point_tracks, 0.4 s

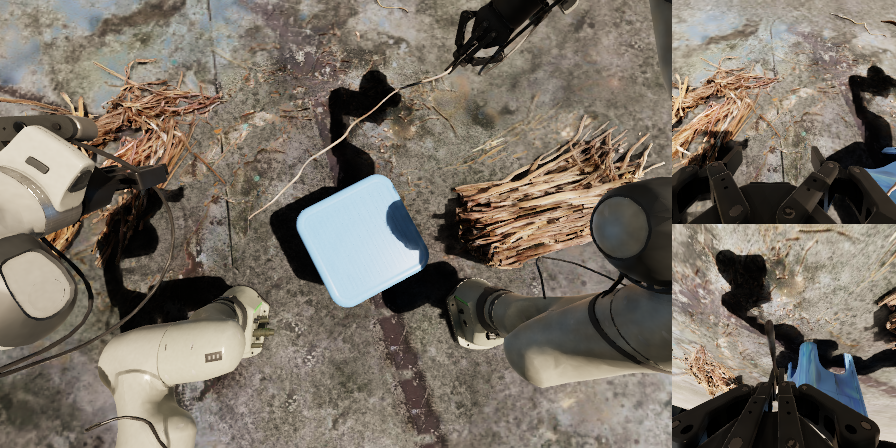R 265 -357 573, -51 39 77, 70 71 9, 5. L -370 -105 481, 0 -40 91, 100 -2 -1, 88. Camera 861, 1 -8 -100
0: (506.2, 12.5, 0.481)
1: (448.5, 62.8, 0.572)
2: (455.8, 71.4, 0.575)
10: (85.3, 185.7, 0.371)
11: (170.5, 168.4, 0.481)
12: (114.1, 169.8, 0.481)

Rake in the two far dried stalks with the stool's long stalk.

0: (512.5, 4.6, 0.508)
1: (455.9, 51.6, 0.601)
2: (459.9, 58.7, 0.599)
